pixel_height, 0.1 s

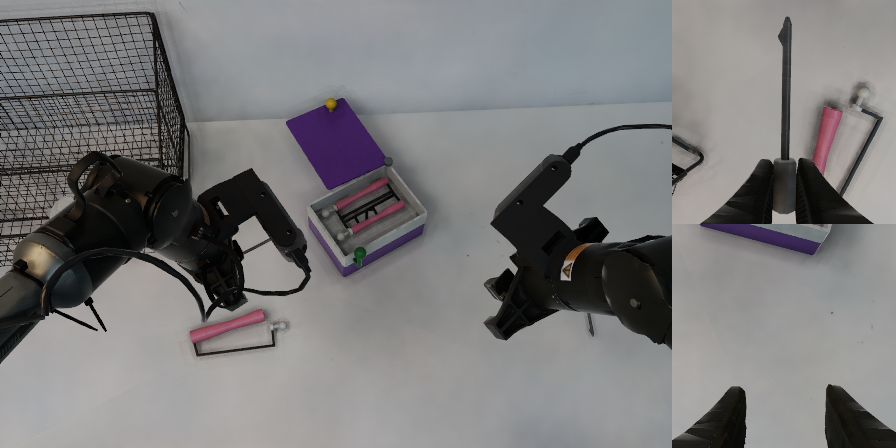R 178 597 278, -22 88 42, 72 -14 68, 34. L -123 634 315, 13 96 24, 52 14 -84, 8. Camera 783, 0 87 49, 100 0 0

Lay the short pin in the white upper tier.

R510273186502502501499 L292230142503500500492
